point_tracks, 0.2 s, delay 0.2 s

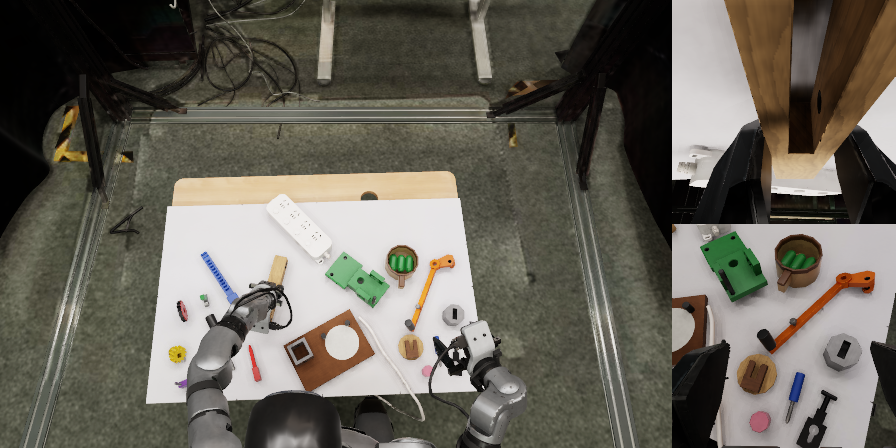R 244 225 973, -32 -41 85, 92 -34 19, 80. L -157 158 1188, 12 -12 99, -98 -19 9, 32. Camera 1196, -1 -38 -92
0: (489.7, 373.4, 0.870)
1: (433.2, 342.9, 0.963)
2: (475.9, 324.5, 0.982)
10: (260.1, 300.3, 1.070)
11: (263.4, 284.8, 1.190)
12: (283.4, 289.0, 1.185)

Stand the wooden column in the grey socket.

0: (489.7, 373.4, 0.870)
1: (433.3, 342.9, 0.963)
2: (475.9, 324.5, 0.982)
10: (257.3, 291.0, 1.037)
11: (269.6, 281.7, 1.157)
12: (277.5, 281.9, 1.153)
